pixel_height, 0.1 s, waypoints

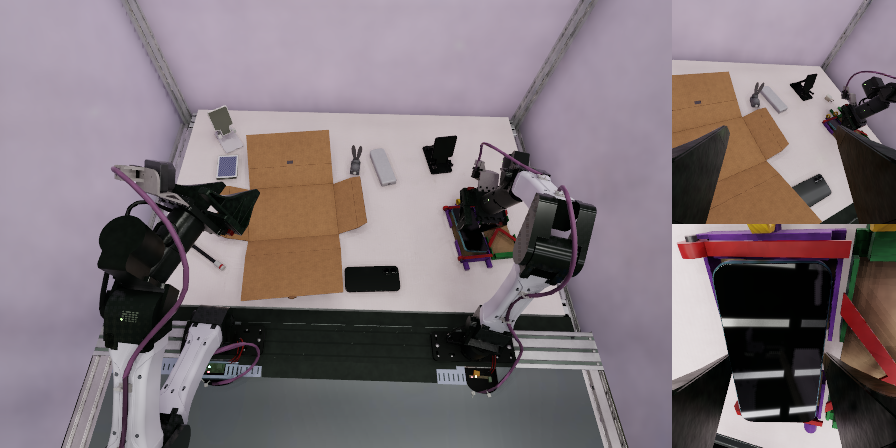R 388 899 505, -26 94 22, 97 25 9, 72. L -177 522 367, 45 -7 89, 82 -37 -44, 87. Camera 930, 0 87 49, 100 0 0

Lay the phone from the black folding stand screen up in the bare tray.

R471226028504500491459 L234189408
